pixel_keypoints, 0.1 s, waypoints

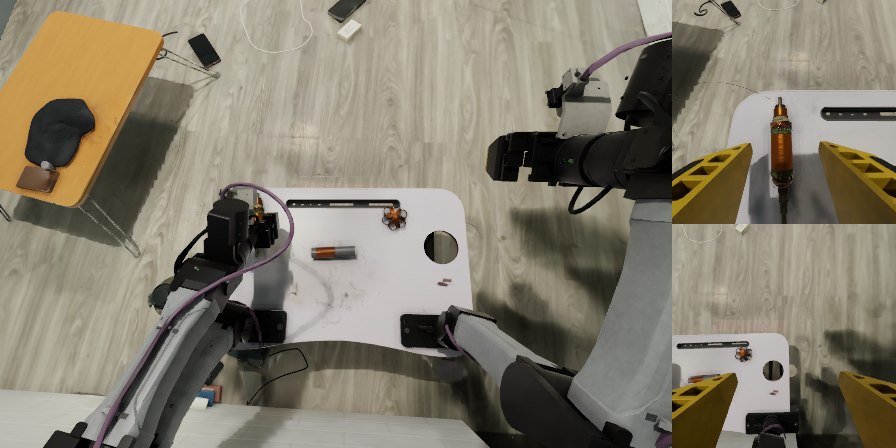R 296 -98 450, 4 -23 97, 100 1 -4, 94. L -188 -16 681, 0 -44 90, 100 -3 -1, 66. Camera 717, -2 -26 -97

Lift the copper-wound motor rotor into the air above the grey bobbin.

L403530501438489501398492500
